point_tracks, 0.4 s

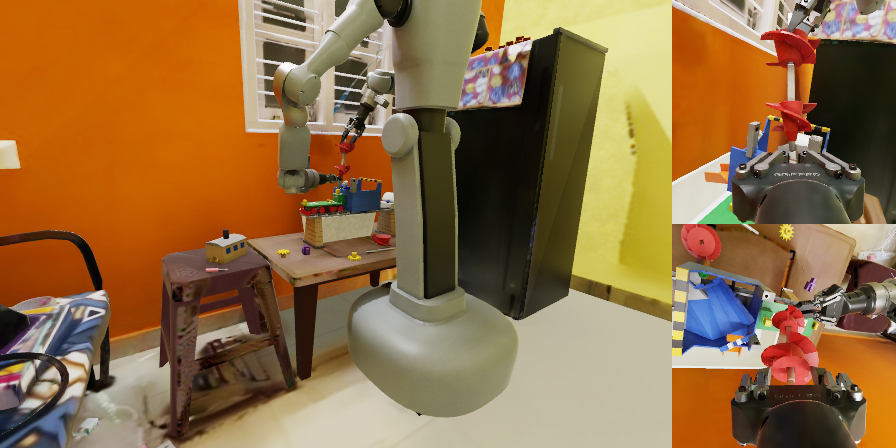R 44 -358 1401, -50 84 23, -61 -15 -78, 52. L 19 -198 1380, 62 -10 78, 78 2 -62, 10. Camera 450, 1 -97 -25
0: (359.6, 119.5, 1.374)
1: (350.5, 146.7, 1.429)
2: (341.0, 141.0, 1.373)
10: (322.6, 178.9, 1.287)
11: (343.0, 178.9, 1.371)
12: (337.7, 179.3, 1.389)

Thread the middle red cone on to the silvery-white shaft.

0: (358.8, 125.8, 1.371)
1: (347.1, 151.4, 1.410)
2: (342.9, 149.0, 1.385)
10: (322.5, 178.9, 1.287)
11: (342.1, 179.0, 1.374)
12: (338.5, 179.2, 1.386)
